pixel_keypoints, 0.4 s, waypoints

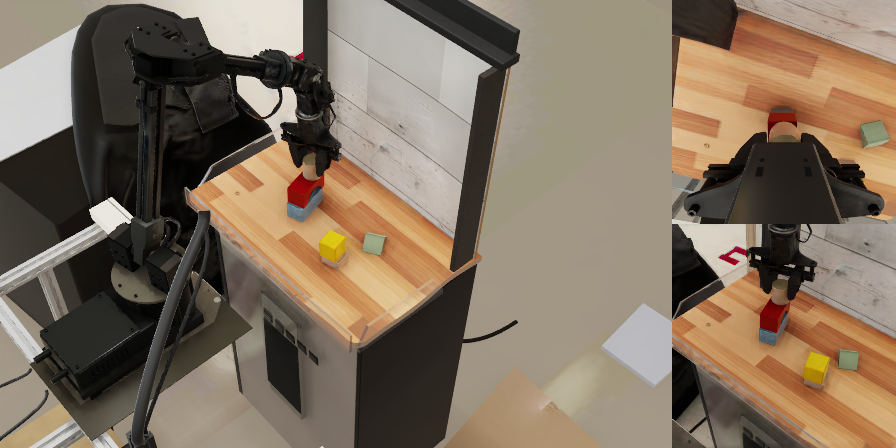R -37 -93 1310, 2 68 74, 86 36 -36, 33. Camera 980, 0 -68 -73

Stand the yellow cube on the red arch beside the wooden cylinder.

R471291469456377472494400469
